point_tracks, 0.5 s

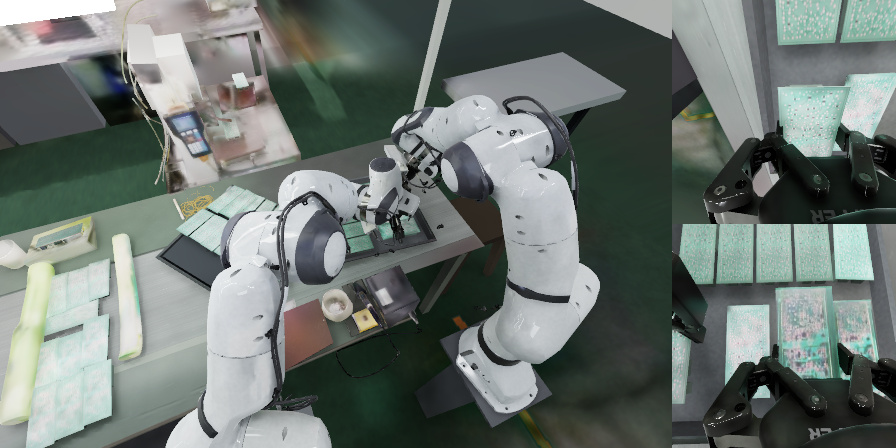R 194 -114 1191, -47 62 63, -25 -78 57, 70. L 210 22 1092, 25 52 82, -24 -78 57, 62. Camera 956, 0 -59 -81
0: (405.4, 171.9, 1.115)
1: (390.5, 203.1, 1.165)
2: (382.4, 186.1, 1.216)
10: (392.0, 211.3, 0.994)
11: (391.4, 221.1, 1.116)
12: (399.5, 239.5, 1.069)

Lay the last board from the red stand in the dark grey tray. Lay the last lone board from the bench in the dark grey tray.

0: (405.4, 171.8, 1.115)
1: (388.6, 199.1, 1.176)
2: (384.1, 189.6, 1.205)
10: (393.5, 210.0, 0.996)
11: (394.7, 224.4, 1.106)
12: (398.9, 233.6, 1.082)
